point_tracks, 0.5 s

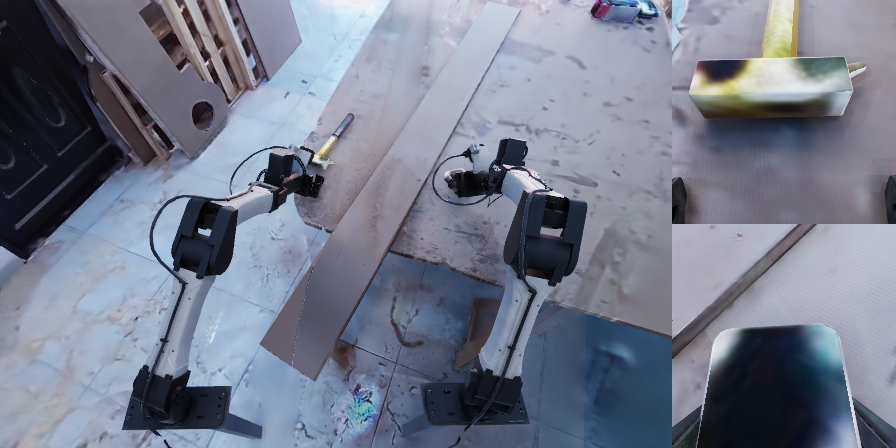R 357 -119 1019, -28 -11 95, 95 -18 25, 62. L -88 -150 1089, 37 -32 87, 90 37 -24, 98. Camera 837, -1 -55 -83
0: (489.7, 182.6, 0.905)
1: (448.4, 184.6, 1.009)
2: (473.1, 180.4, 1.030)
10: (287.9, 183.7, 0.984)
11: (324.2, 181.4, 1.075)
12: (290.4, 168.6, 1.103)

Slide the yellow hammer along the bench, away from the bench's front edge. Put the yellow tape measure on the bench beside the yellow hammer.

0: (479.4, 169.1, 0.885)
1: (445.3, 165.9, 0.992)
2: (458.1, 162.9, 1.001)
10: (282.9, 182.0, 0.945)
11: (321.4, 175.8, 1.031)
12: (285.9, 162.2, 1.058)
